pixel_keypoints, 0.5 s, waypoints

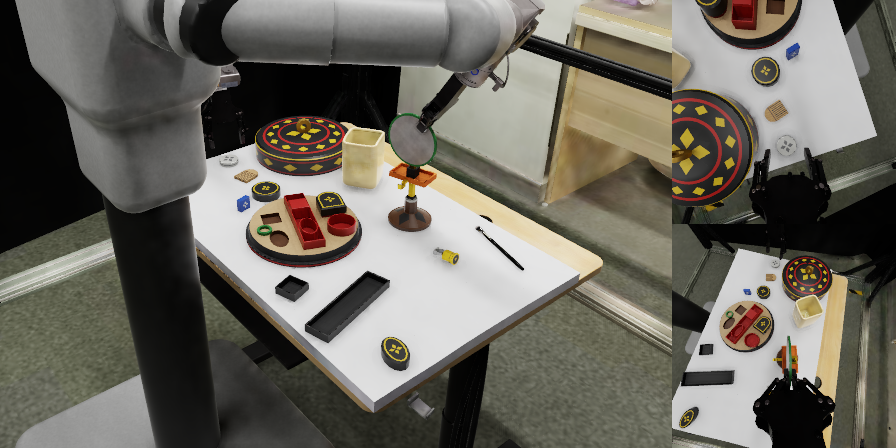R 161 -179 1292, -41 53 74, 62 -44 65, 4. L -247 -189 1599, 12 96 25, -93 19 -30, 61. Camera 783, 0 -83 -55

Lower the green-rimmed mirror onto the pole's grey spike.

R622293501585362502590356500 L384296500373380499410371501
